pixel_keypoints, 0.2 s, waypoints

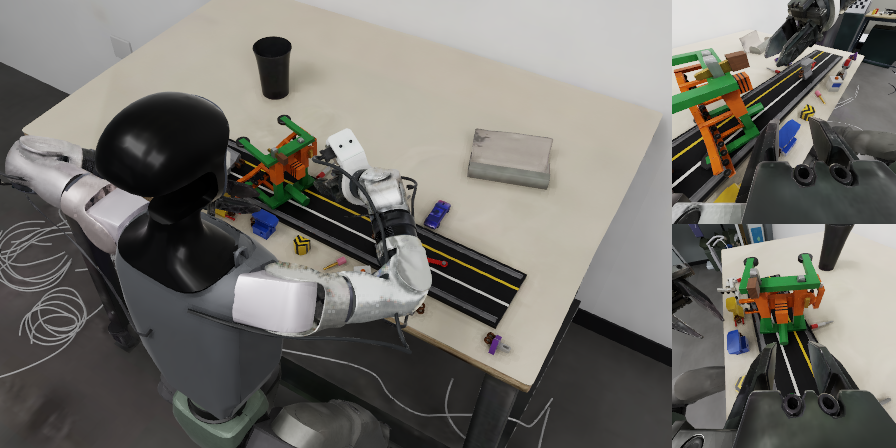R -16 -75 1188, -54 -14 83, 79 -44 43, 34. L -141 -40 1172, 90 23 36, 10 72 -69, 32. Camera 923, 0 -68 -73

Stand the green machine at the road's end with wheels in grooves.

R521436509471437507492419506 L351437499419480497418446500
